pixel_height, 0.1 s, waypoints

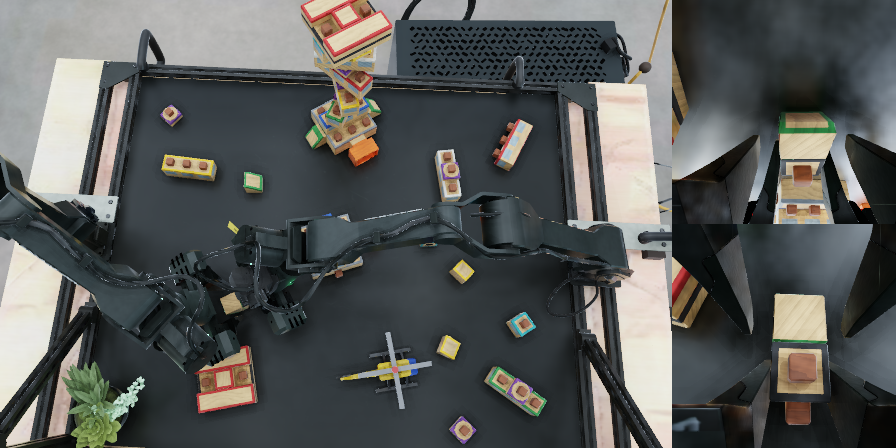R -157 940 141, -57 77 -28, -45 -1 89, 31. L -186 925 127, 45 86 22, -42 0 91, 56. Camera 959, 0 96 28, 100 0 0

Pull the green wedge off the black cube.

R250296018500500499469 L233303028500500500502
